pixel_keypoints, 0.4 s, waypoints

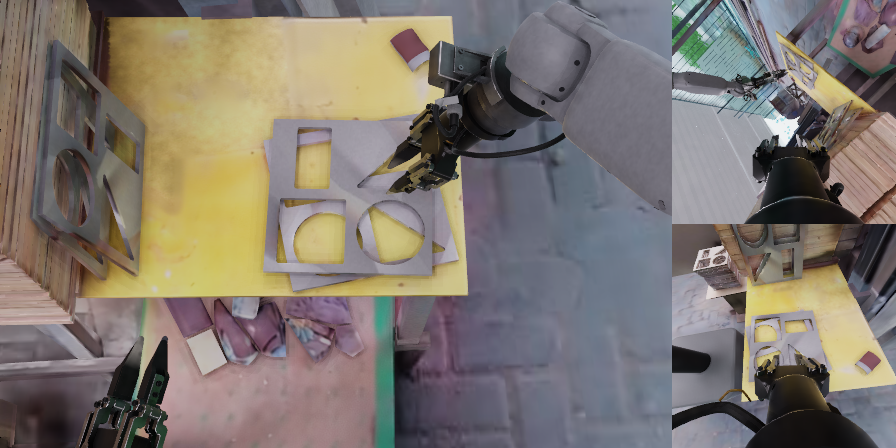R 70 -57 1103, -48 35 80, 7 -90 43, 34. L -174 117 848, 24 -91 34, -68 9 72, 40. Camera 1069, 0 -35 -94

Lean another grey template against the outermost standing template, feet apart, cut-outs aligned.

R608382516558474520557409517 L274870500297687502334687498
